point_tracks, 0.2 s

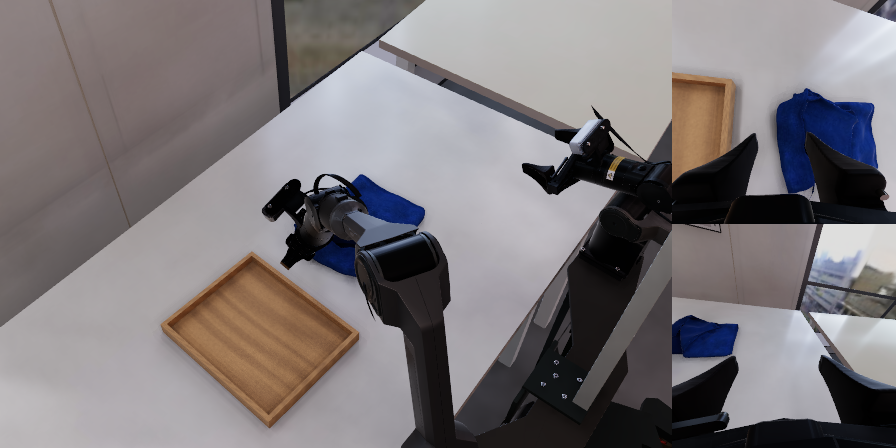R 388 -133 1250, -67 -32 67, 68 -63 38, 99. L -47 27 1240, -17 25 95, 62 -72 31, 58. Camera 1018, 0 -66 -75
0: (604.8, 169.7, 1.170)
1: (526.0, 171.4, 1.227)
2: (561.8, 133.9, 1.272)
10: (320.3, 221.6, 1.126)
11: (323.8, 223.2, 1.252)
12: (297.0, 253.9, 1.228)

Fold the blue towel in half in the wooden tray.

10: (322.0, 225.3, 1.134)
11: (324.2, 227.8, 1.259)
12: (299.9, 255.8, 1.237)
